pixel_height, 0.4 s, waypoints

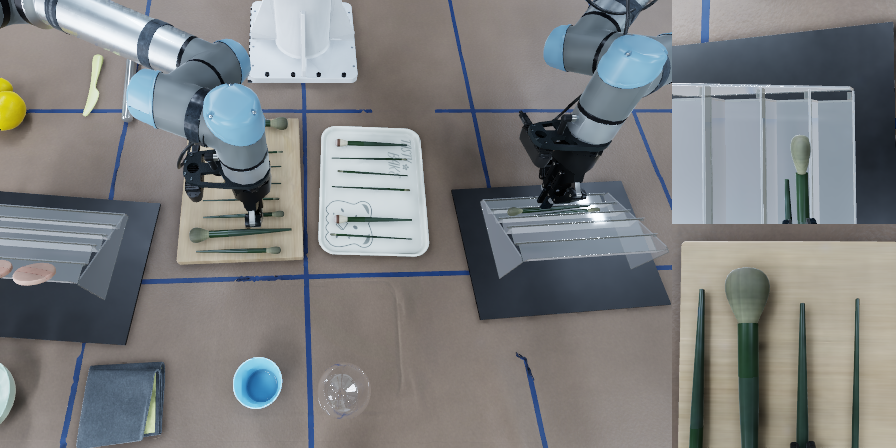R -110 773 366, -1 100 -1, -8 0 100, 7. L 460 738 391, 2 97 -26, -9 26 96, 13. Camera 808, 5 91 41, 100 -6 0

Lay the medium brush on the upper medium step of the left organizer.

R256208055500500500493 L552194092500500500519
